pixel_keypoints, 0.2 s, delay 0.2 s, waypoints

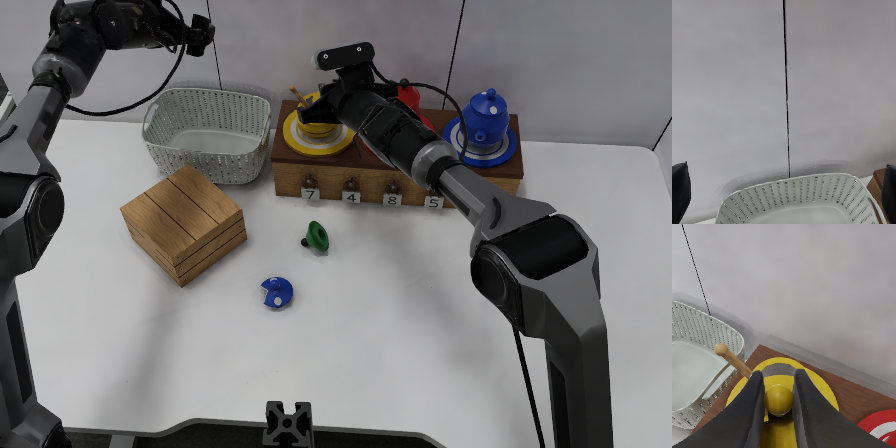R -8 -199 977, -35 -41 84, 92 -31 23, 14. L -236 -294 973, 24 -29 93, 95 28 -16, 99. Camera 891, 0 -61 -79

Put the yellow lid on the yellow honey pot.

R512302529478277528490272524 L297203500379217498304188501
